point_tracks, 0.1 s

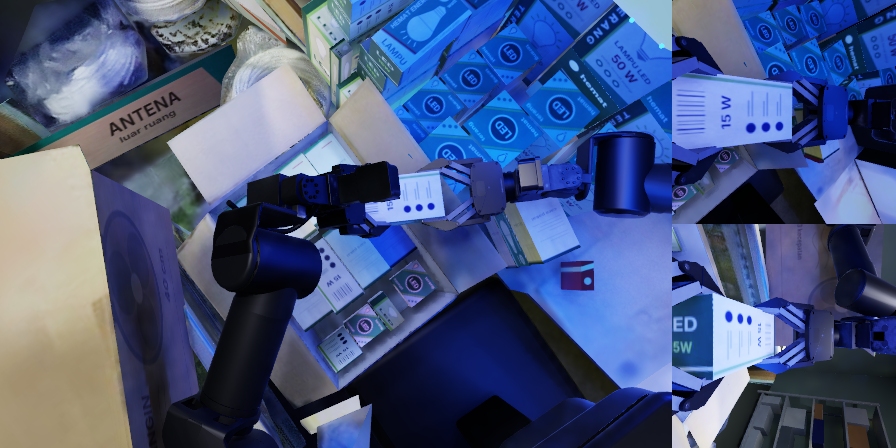R 137 -41 897, -98 12 15, -10 -99 9, 68. L 66 -35 883, 63 0 77, 12 99 -10, 66. Camera 1175, 0 -9 -100
0: (501.5, 188.0, 0.879)
1: (426.5, 225.4, 0.893)
2: (419.9, 170.1, 0.901)
10: (329.0, 198.7, 0.790)
11: (382.3, 229.2, 0.879)
12: (375.3, 174.2, 0.887)

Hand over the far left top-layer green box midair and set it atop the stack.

0: (502.3, 188.4, 0.880)
1: (427.3, 224.7, 0.895)
2: (420.9, 171.9, 0.902)
10: (328.2, 199.3, 0.789)
11: (383.2, 238.6, 0.876)
12: (374.2, 165.6, 0.887)
